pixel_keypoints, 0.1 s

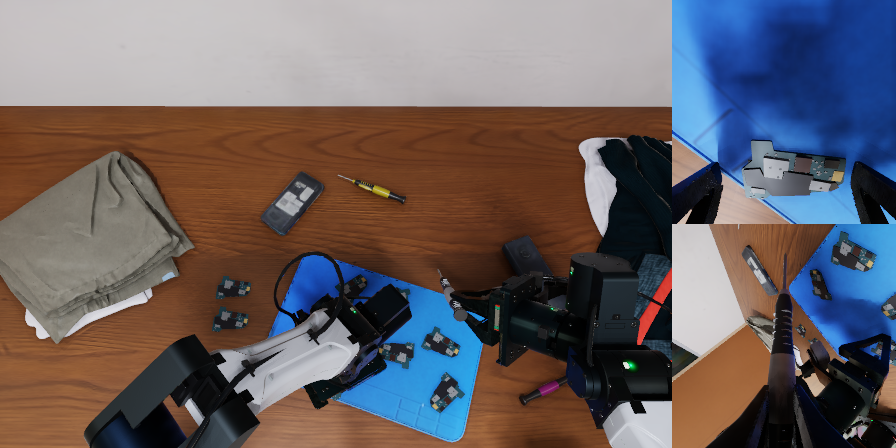R 167 104 677, -68 -18 71, 5 96 28, 15. L 7 245 800, -2 49 87, 87 -43 25, 76. Camera 837, 0 -48 -88

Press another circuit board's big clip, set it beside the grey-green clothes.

R709658500623605503622625497 L507701499531707499477754498
